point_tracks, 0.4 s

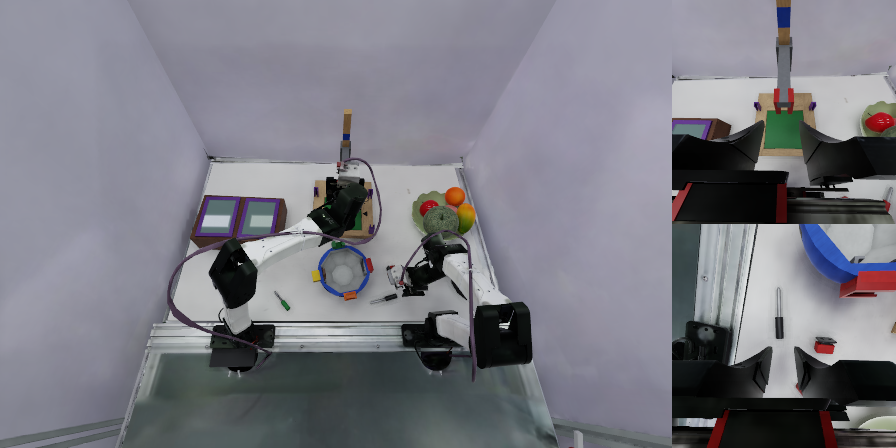R 221 216 925, -63 50 60, -24 -86 46, 38. L 26 -112 893, 2 -70 71, 100 4 1, 58. Camera 973, 2 -50 -87
0: (432.0, 274.7, 0.853)
1: (405.1, 297.2, 0.911)
2: (399.0, 280.3, 0.938)
10: (343.9, 214.7, 0.808)
11: (356.1, 189.9, 0.894)
12: (331.9, 189.0, 0.893)

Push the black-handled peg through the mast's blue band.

0: (431.7, 275.9, 0.853)
1: (405.0, 299.1, 0.909)
2: (398.6, 282.3, 0.937)
10: (343.8, 214.8, 0.808)
11: (355.9, 190.1, 0.894)
12: (331.8, 189.2, 0.894)
